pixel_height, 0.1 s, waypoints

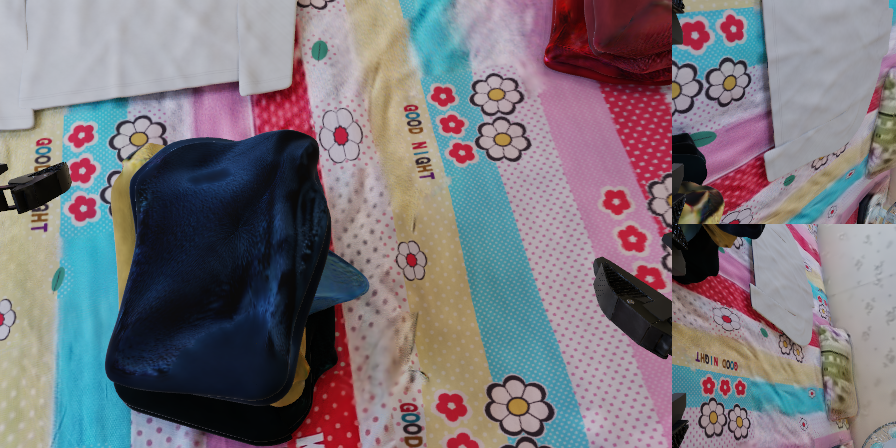R 276 534 242, -45 36 82, 89 24 39, 82. L -359 637 392, 30 58 75, 95 -26 -18, 82. Camera 819, 0 90 44, 100 0 0

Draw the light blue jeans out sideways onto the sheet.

R549262226468491532500 L045181178489498455500
